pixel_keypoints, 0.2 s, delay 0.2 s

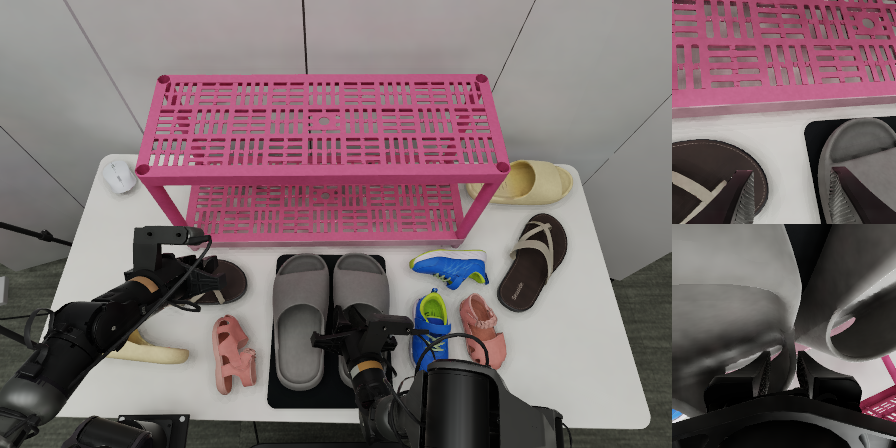R 19 173 819, -24 -55 80, -91 -16 -38, 25. L -222 63 694, 27 -25 93, 96 2 -28, 32. Camera 866, 1 -46 -89

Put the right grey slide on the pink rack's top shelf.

R524706506516633505498630507 L317600500379558501354556499
